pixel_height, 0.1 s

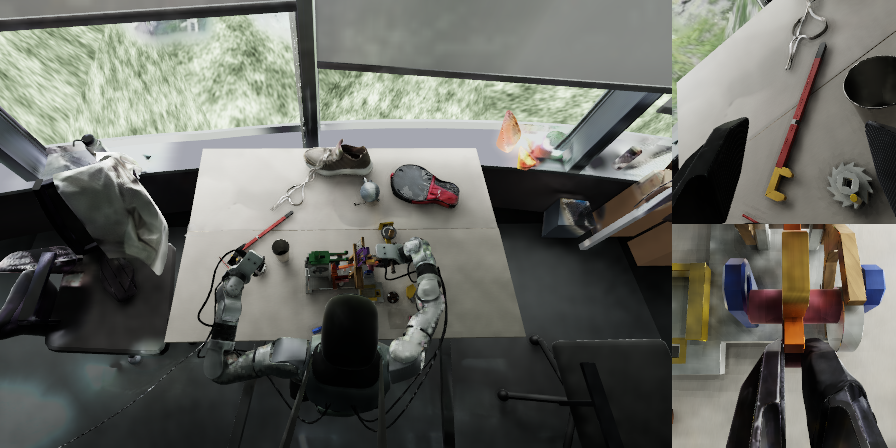R 171 1101 416, -64 77 -3, -6 0 100, 10. L -234 999 413, 20 43 88, 78 47 -41, 65. Camera 1154, 2 89 46, 100 -2 0

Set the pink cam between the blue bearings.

R377265051500500500490 L254253155500500500501
